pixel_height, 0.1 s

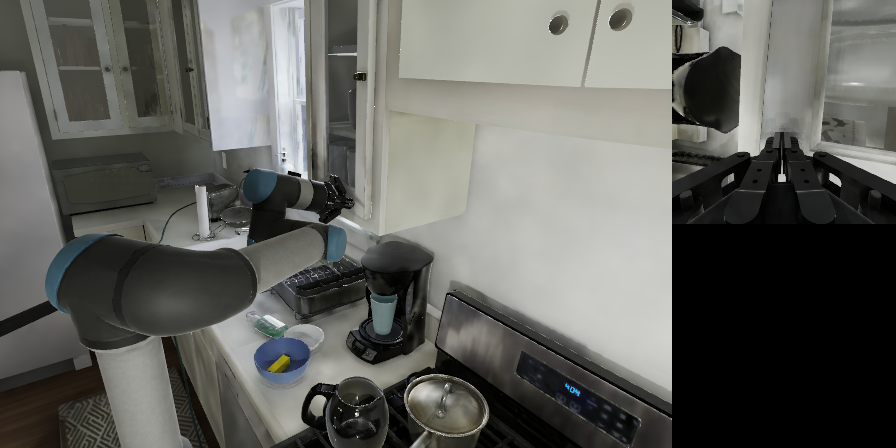R 30 339 1057, 70 34 63, 25 -94 24, 1. Camera 882, 0 35 94, 100 0 0

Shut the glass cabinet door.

R348203544500500500499
